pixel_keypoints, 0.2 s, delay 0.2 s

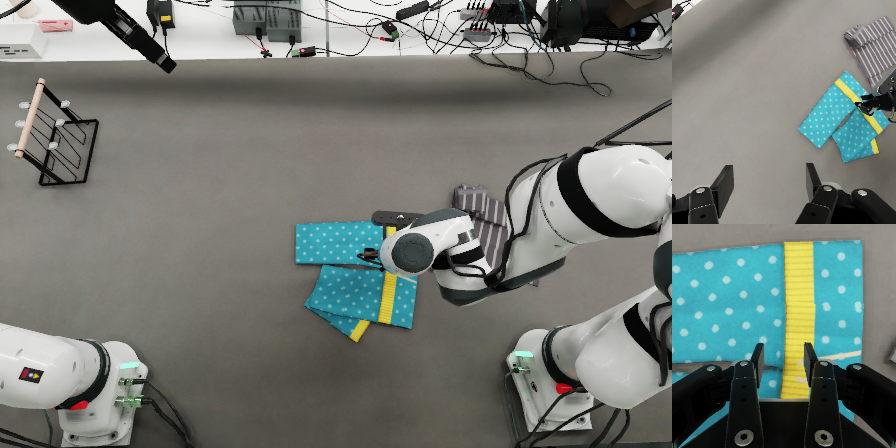R 136 83 1037, 1 10 99, 100 7 -1, 38. L -289 -272 659, 35 29 89, 67 59 -45, 63. Camera 1043, 1 -39 -92

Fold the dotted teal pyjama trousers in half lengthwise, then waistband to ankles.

R560550516544551514562553514 L261168500336268502314239498
